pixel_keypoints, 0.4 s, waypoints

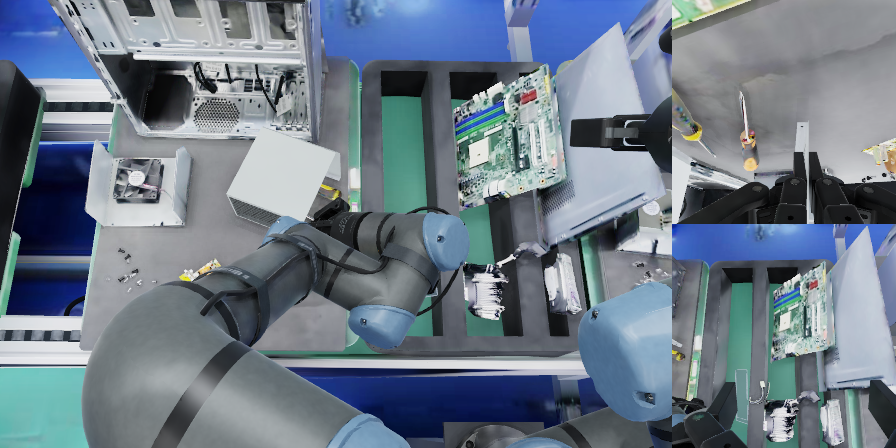R 310 -99 619, -1 -15 99, 100 0 1, 88. L -61 15 975, -68 -3 74, -37 87 -31, 4. Camera 985, 0 -34 -94

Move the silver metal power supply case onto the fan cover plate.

L513503463461508467466494466
